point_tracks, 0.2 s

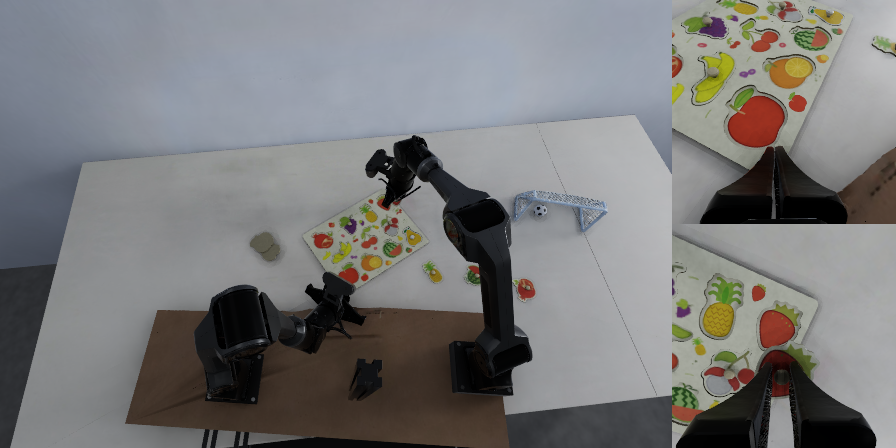R 167 -84 1059, -5 39 92, 55 -76 35, 11. L 26 180 985, 39 -25 89, 85 46 -25, 0. Camera 976, -1 -46 -89
0: (404.3, 172.8, 0.949)
1: (392.3, 198.5, 1.054)
2: (397.7, 190.5, 1.065)
10: (326.9, 313.2, 0.879)
11: (349.0, 294.2, 0.983)
12: (342.5, 290.4, 0.988)

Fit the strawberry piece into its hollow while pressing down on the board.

0: (393.9, 171.6, 0.958)
1: (384.1, 196.5, 1.064)
2: (386.4, 190.9, 1.072)
10: (325.7, 315.2, 0.882)
11: (346.9, 297.7, 0.988)
12: (340.5, 293.8, 0.993)
